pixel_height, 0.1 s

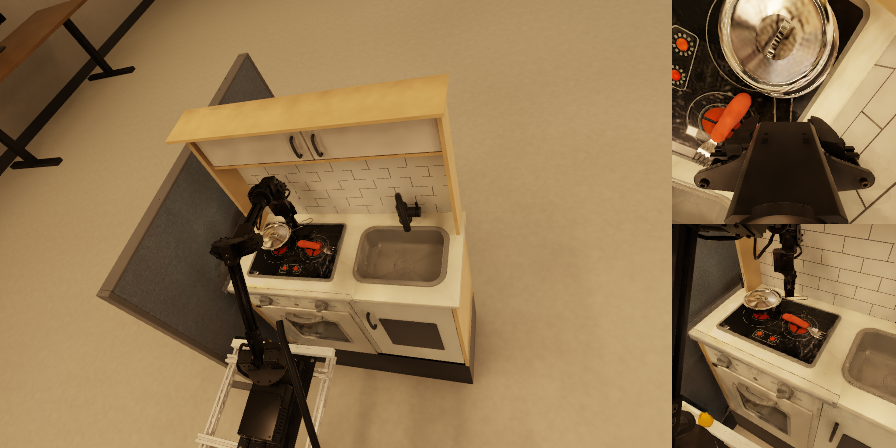R -416 849 739, -1 100 0, -24 0 97, 45. Camera 980, -25 75 61, 95 32 0

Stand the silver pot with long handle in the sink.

R294219130500501500499
